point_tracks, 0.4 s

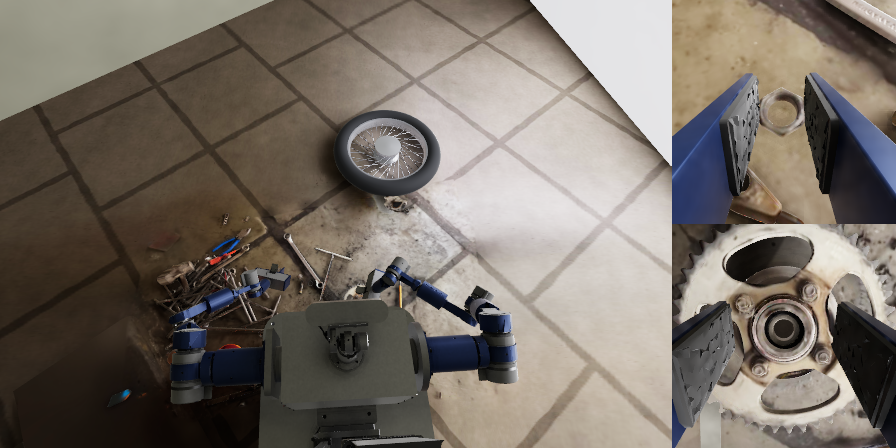R 109 312 1533, -25 40 88, 28 -84 46, 51. L -255 208 1658, 16 -17 97, 97 21 -12, 22. Camera 1600, 0 -49 -87
0: (371.6, 291.8, 1.427)
1: (359.8, 306.7, 1.517)
2: (364.1, 290.8, 1.550)
10: (270.8, 278.3, 1.542)
11: (284.0, 271.1, 1.656)
12: (275.1, 269.0, 1.661)

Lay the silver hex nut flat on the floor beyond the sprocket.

0: (371.7, 291.6, 1.426)
1: (360.0, 306.4, 1.516)
2: (364.2, 290.7, 1.548)
10: (271.1, 277.4, 1.540)
11: (282.1, 269.4, 1.655)
12: (277.9, 268.4, 1.658)
